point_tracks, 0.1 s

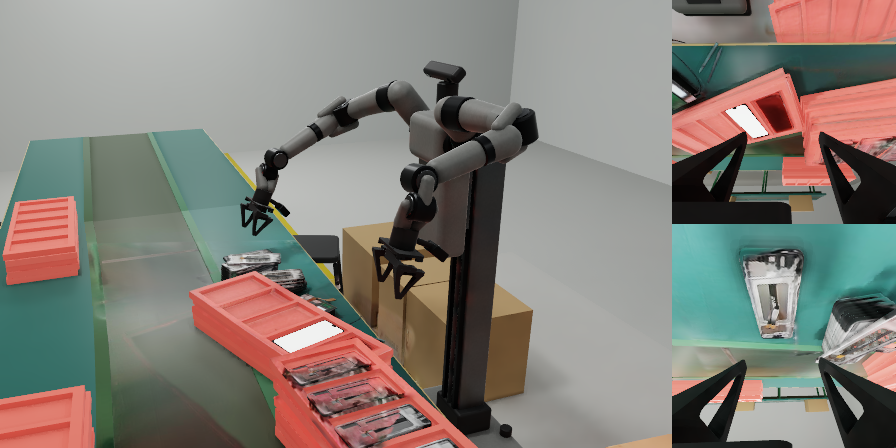R -282 13 2148, -37 92 11, 48 30 -82, 88. L 118 133 1417, -24 94 25, 34 32 -89, 89. Camera 860, 0 -94 -34
0: (263.4, 194.2, 2.134)
1: (244.1, 223.2, 2.192)
2: (256.5, 233.1, 2.103)
10: (405.1, 233.4, 1.387)
11: (401.3, 295.7, 1.369)
12: (380.6, 275.5, 1.465)

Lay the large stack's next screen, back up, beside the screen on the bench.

0: (265.1, 191.1, 2.082)
1: (244.8, 221.3, 2.137)
2: (260.0, 231.2, 2.050)
10: (405.1, 233.4, 1.387)
11: (401.3, 295.7, 1.369)
12: (380.7, 275.6, 1.465)
